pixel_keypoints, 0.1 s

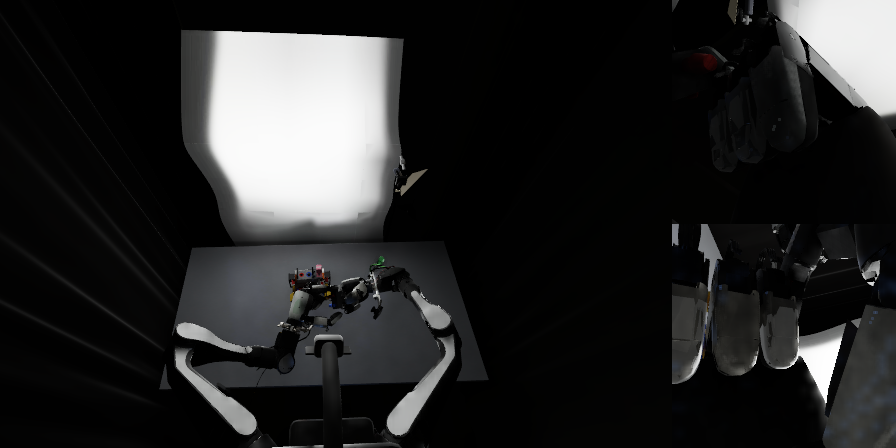R 20 251 985, -56 -12 -82, 81 -26 -52, 20, tips 31 97 74, 33 51 79, 25 75 10, 40 75 -2, 55 74 -17. L 0 247 966, 93 -23 -27, -17 -96 24, 60, tips 32 -117 73, 34 -31 76, 16 -73 11, 30 -72 -4, 44 -72 -18. Camera 1192, 3 -62 -79

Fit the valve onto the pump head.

R524611500504616494509615505m500500500 L466624500498594501502636499t500499500i500501500r500500500
